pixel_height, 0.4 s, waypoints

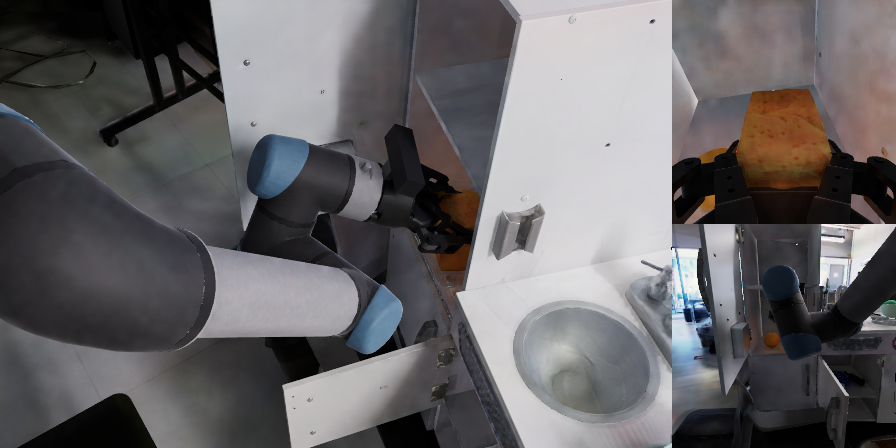R 176 702 654, 88 46 13, 11 8 -99, 47. Camera 807, 0 74 68, 100 0 0

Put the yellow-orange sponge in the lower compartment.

R485225087500501500461
